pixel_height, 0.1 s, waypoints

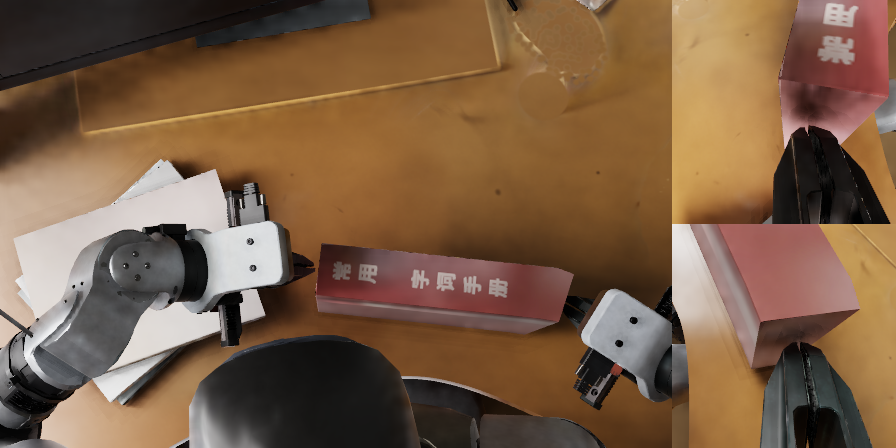R 201 846 64, -58 66 48, 53 -15 84, 0. L -26 842 97, 78 62 9, 12 0 -99, 0. Camera 965, 0 99 16, 100 0 0

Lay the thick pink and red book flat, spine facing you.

R548293149503492505500 L328271147499509494500
